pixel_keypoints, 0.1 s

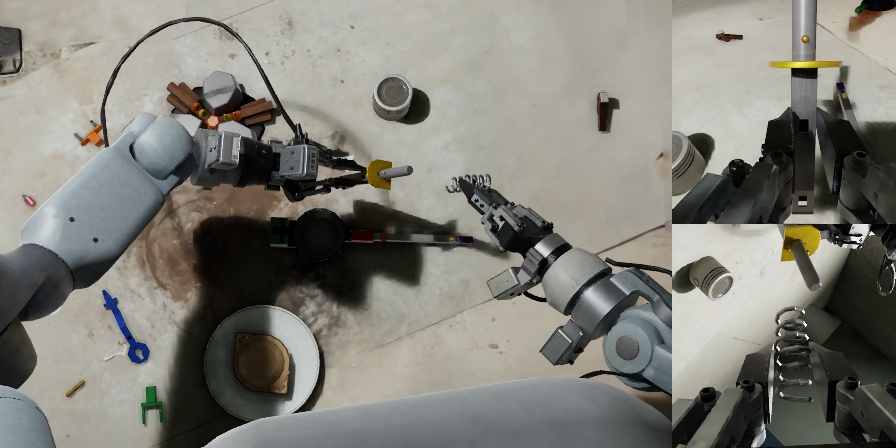R 173 -50 999, -58 -64 51, -67 2 -74, 25. L 42 -68 1105, 92 8 38, -5 99 -9, 15. Camera 1204, 0 -20 -98

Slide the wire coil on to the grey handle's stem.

R694518487630429477620431497 L450416500529439501530419499
